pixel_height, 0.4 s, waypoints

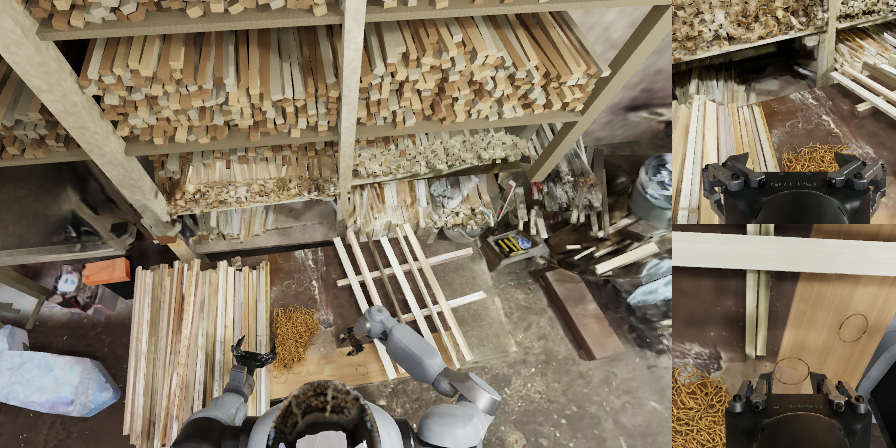R 54 1464 274, -30 95 -12, 38 0 -92, 44. L -239 1286 275, 11 59 80, 98 4 -17, 102. Camera 1527, 1 87 49, 100 -1 0

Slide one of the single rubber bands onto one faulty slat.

R350338067498498505494
